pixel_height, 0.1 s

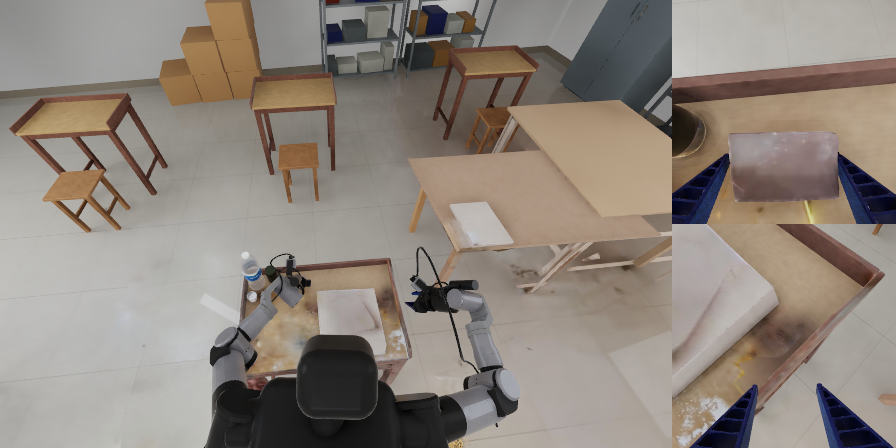R 297 1158 518, -52 75 41, 62 0 78, 51. L -204 1245 649, -1 79 62, 100 0 1, 90. Camera 1303, -1 78 62, 100 1 0

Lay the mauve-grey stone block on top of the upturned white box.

R410298144500500500501 L296280065500502500459
